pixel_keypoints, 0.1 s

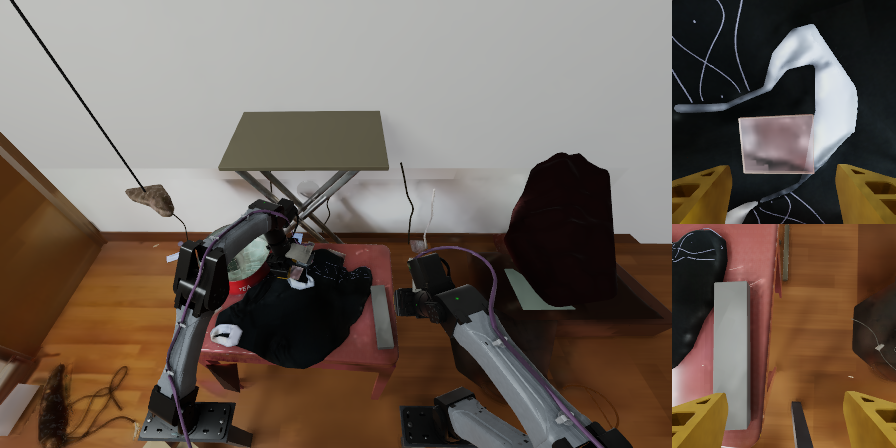R 202 196 729, 1 21 98, 100 -4 0, 61. L -144 140 924, 22 73 65, -32 68 -66, 54. Camera 830, -2 -66 -75

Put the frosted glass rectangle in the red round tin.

R593619500562615500595613500 L446535527455583524462561518
